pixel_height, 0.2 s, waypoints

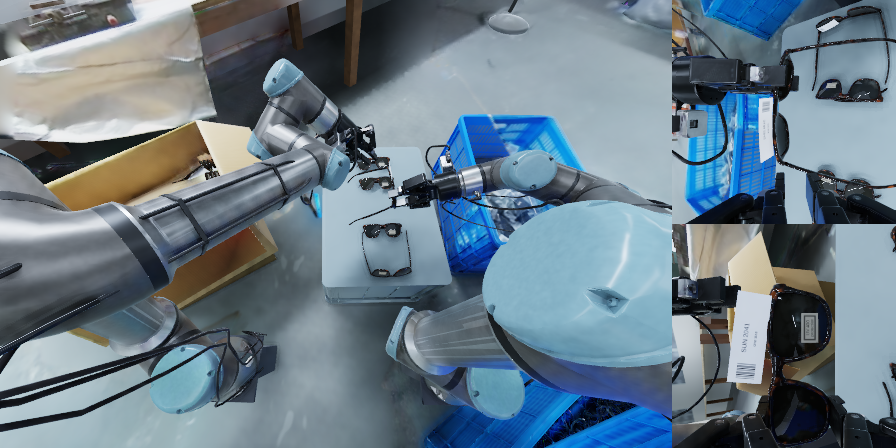R 164 556 359, -92 40 -2, 40 92 2, 52. L 95 501 463, 67 74 2, -74 67 -6, 22. Camera 1129, 0 89 45, 100 0 0

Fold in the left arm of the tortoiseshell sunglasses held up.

R394199573500500500459 L367163572504503490478
